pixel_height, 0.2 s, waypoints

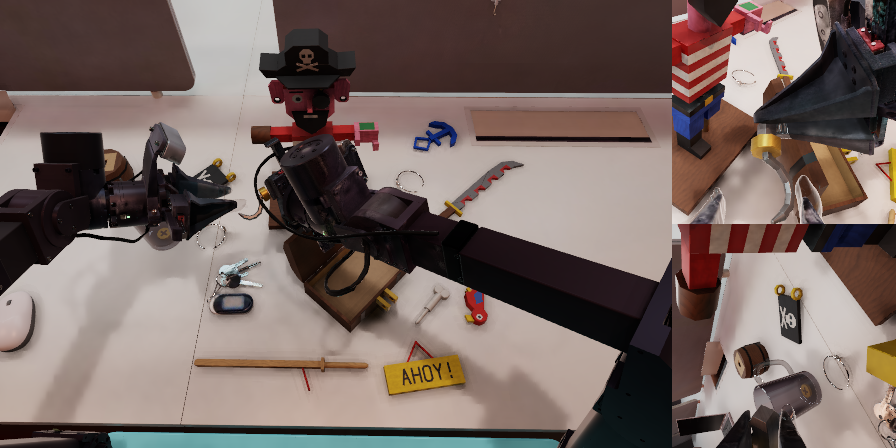R -87 502 387, -50 56 66, 37 83 -42, 13. L -158 489 360, 87 36 34, 46 -30 -84, 36. Camera 690, -1 84 54, 100 1 0

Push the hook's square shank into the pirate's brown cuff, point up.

R278189188500500500487 L236198194499498499501
